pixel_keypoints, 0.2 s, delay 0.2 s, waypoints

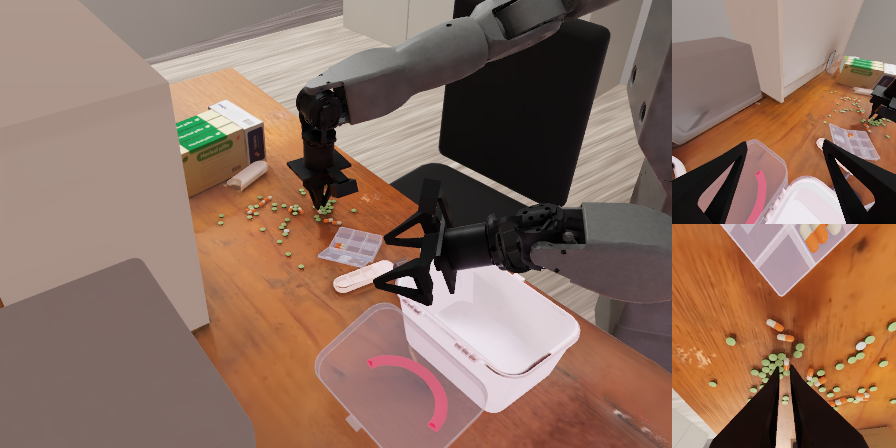R -32 -43 1278, 0 78 62, -86 31 -40, 12. L 72 50 913, -91 17 39, 22 -59 77, 90. Camera 778, 0 -79 -62

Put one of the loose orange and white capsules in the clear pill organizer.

R483392502489469499478474501 L636536497557521496545594499
